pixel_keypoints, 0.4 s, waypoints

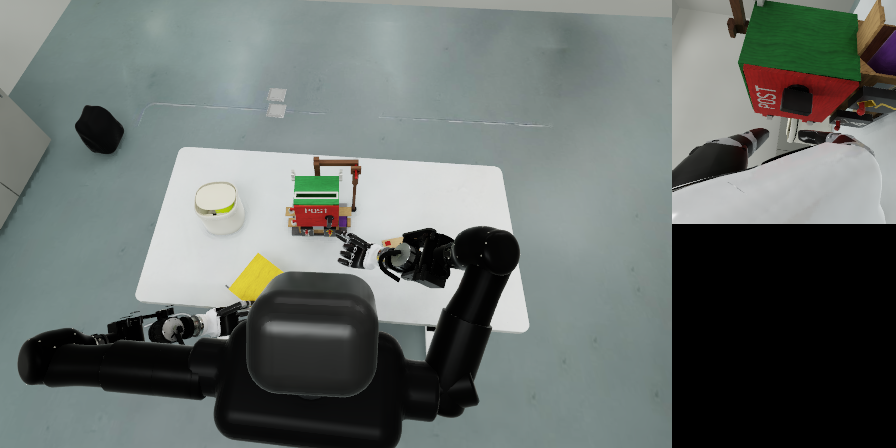R 5 28 1097, -74 -61 28, 7 35 93, 25, tips -25 134 201, -32 176 214, -39 127 163, -60 130 156, -82 134 150. L -223 219 1085, 84 -53 15, 1 29 96, 4, tips 28 121 188, 30 163 197, 37 127 148, 58 132 141, 79 136 135. Camera 1099, -1 -47 -88

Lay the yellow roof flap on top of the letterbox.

R547537495505516494507519488r500500500 L397601521439586503438586509t500500500i500500500
